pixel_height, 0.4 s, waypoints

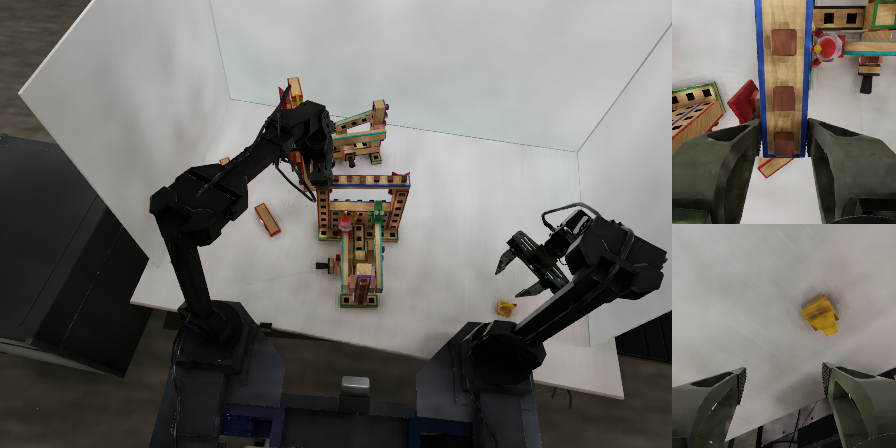R 421 891 356, -33 93 -16, 54 5 -84, 61. L -21 774 567, 9 100 0, -2 0 -100, 31. Camera 996, 1 87 50, 100 -1 0

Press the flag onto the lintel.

R516295087493556510501 L325181223500501500469
